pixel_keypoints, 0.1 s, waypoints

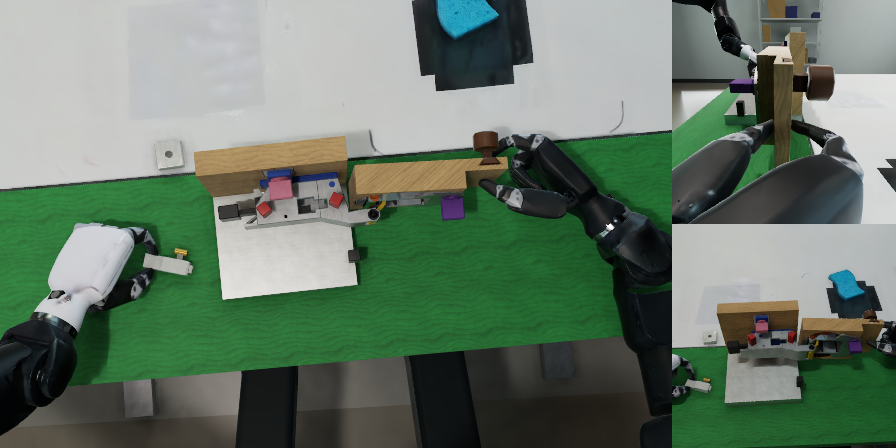R 178 -62 1150, -100 7 -1, -7 -99 13, 13, tips 6 99 171, 8 132 184, -6 94 121, -25 98 124, -43 98 120. L -233 47 1209, 50 14 85, 16 -98 6, 16, tips 5 118 162, 5 160 167, 14 113 108, 34 116 106, 51 119 104. Camera 1218, 0 -13 -99

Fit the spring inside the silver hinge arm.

R743405502646431503644407501t500500500i500499500l500500500 L256537458322534465316557468i500500500
